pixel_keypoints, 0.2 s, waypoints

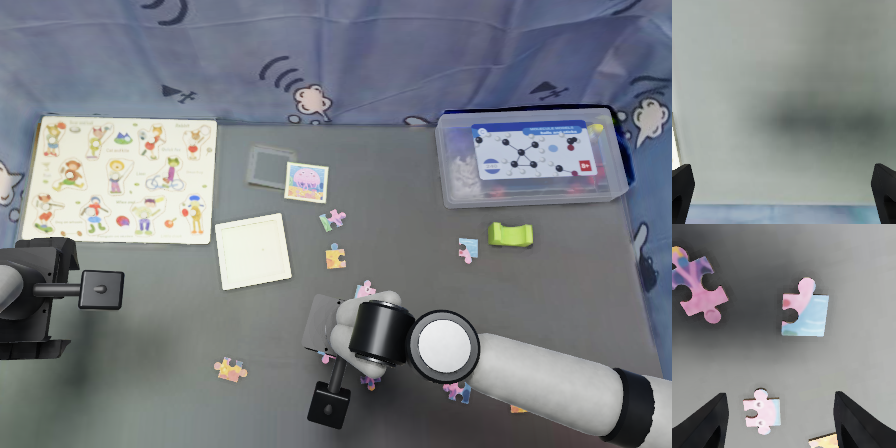R 13 152 654, -3 27 96, -96 -26 4, 51. L -342 101 597, -1 28 96, 3 96 -28, 89. Camera 743, 1 -29 -96

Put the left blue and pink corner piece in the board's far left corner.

R509663515532682511481659513 L168596501225685500236555501
